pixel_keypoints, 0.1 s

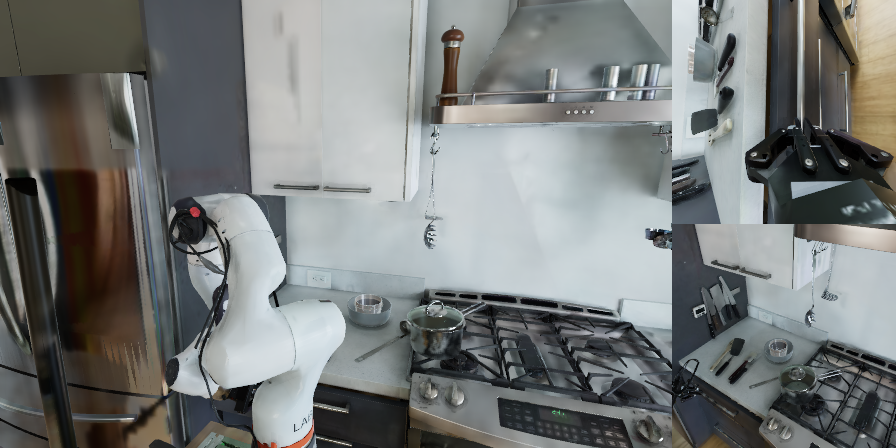R -225 540 1157, 57 48 67, -19 87 -46, 14. Camera 713, 0 -97 -23

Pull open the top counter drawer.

R398741474424761462422771463
